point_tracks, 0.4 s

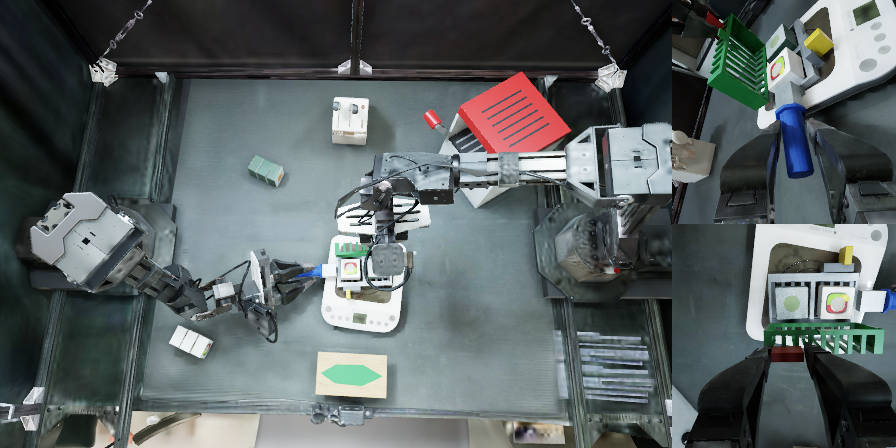R 84 33 887, 6 50 86, -100 6 4, 26. L -52 97 952, 92 -19 34, 0 88 48, 20. Camera 990, 0 -30 -95
0: (383.1, 207.1, 0.783)
1: (394.5, 241.2, 0.886)
2: (369.2, 242.7, 0.888)
10: (249.5, 287.9, 0.911)
11: (309.7, 281.9, 0.962)
12: (309.1, 265.0, 0.943)

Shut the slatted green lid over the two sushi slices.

0: (388.7, 268.5, 0.780)
1: (395.4, 275.6, 0.897)
2: (372.4, 277.4, 0.897)
10: (249.3, 287.6, 0.912)
11: (309.3, 277.3, 0.958)
12: (309.0, 268.9, 0.949)
